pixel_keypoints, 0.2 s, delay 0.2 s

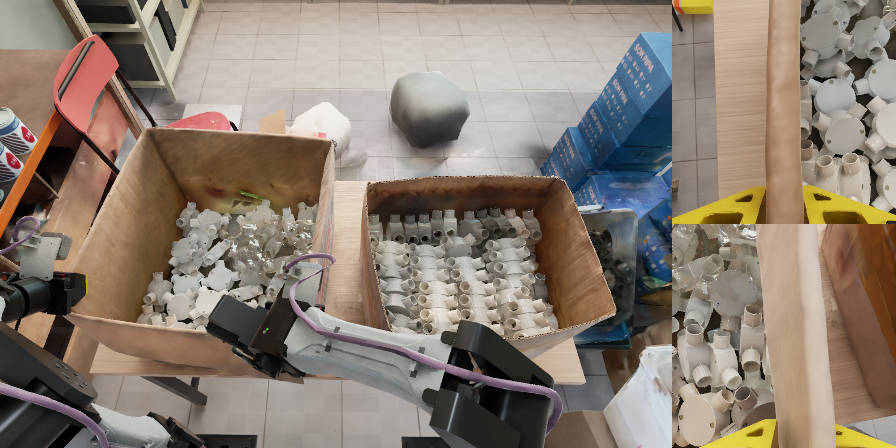R -54 153 704, 13 -9 99, 98 13 -12, 12. L -480 106 729, 6 -9 99, 100 6 -6, 12. Camera 993, 0 -53 -85

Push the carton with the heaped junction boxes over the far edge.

R452657470464609471476611473 L177604467240568470230566470
